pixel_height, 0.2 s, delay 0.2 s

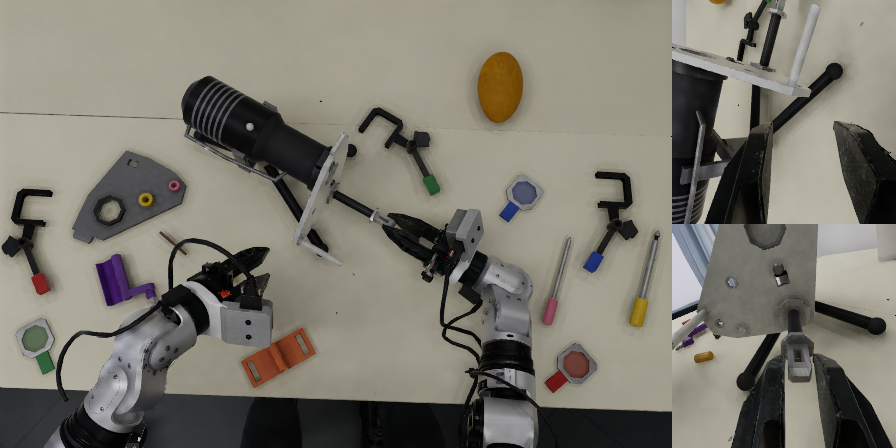R 76 778 199, -86 -1 50, 48 28 83, 13. L -90 719 131, 59 59 56, -6 72 -69, 33. Camera 840, 0 97 25, 100 0 0

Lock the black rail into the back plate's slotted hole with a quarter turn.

R392225063530500483487 L262266121500500500501
